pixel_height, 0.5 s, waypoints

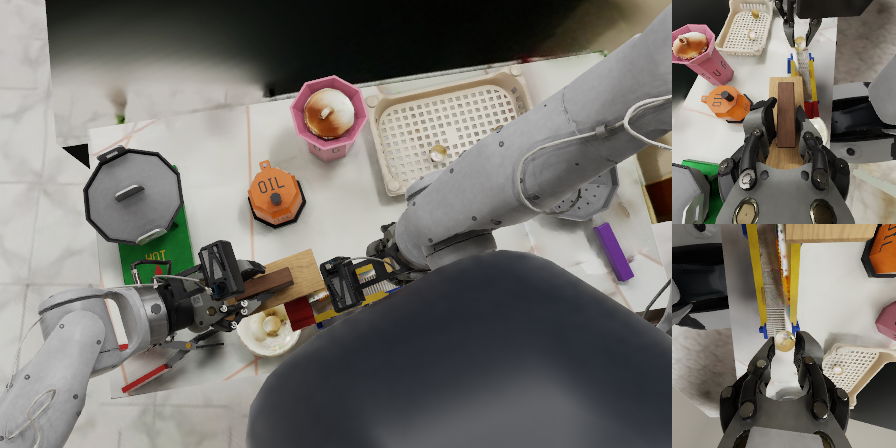R 76 900 131, -20 98 -7, -34 0 94, 26. L -105 860 98, 81 51 31, 35 1 -94, 24. Camera 1011, 0 98 21, 100 0 0

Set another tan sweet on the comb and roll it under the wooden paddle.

R385273110499500500489 L264279151500499500476
